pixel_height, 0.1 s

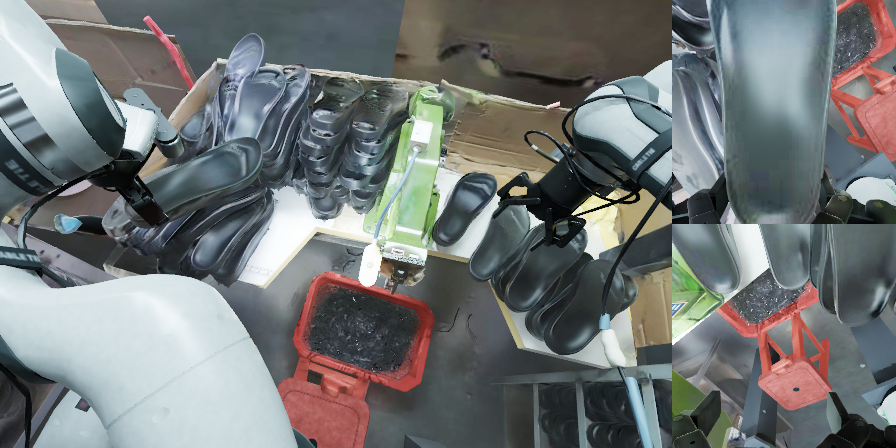R 356 654 271, -35 89 -30, 64 -1 -77, 89. L -317 535 272, -2 100 -4, 65 -2 -76, 73. Camera 923, 0 91 41, 100 0 0

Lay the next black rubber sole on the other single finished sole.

R520252295499515500501 L162225378506517496460
